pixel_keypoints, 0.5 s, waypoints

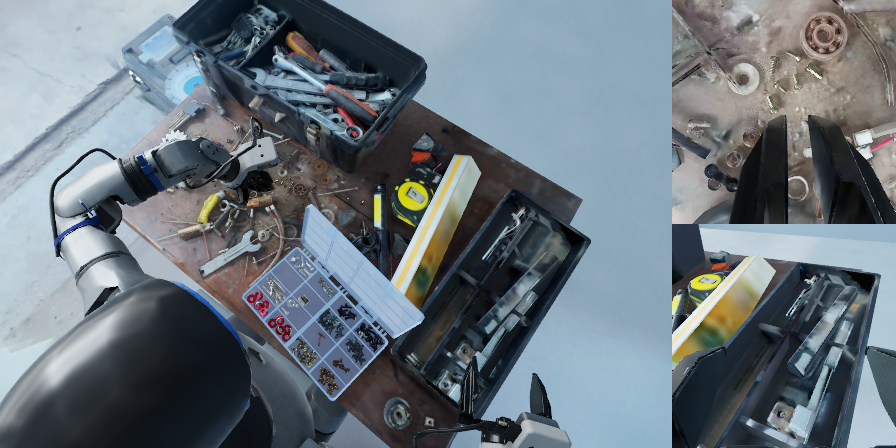R 234 207 497, 25 -79 56, 96 27 -5, 82. L -133 -80 716, 51 16 85, 29 89 -34, 12. Camera 680, 0 -32 -95

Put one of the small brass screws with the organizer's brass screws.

R669867500632707500703738500 L389411516436442517432425513
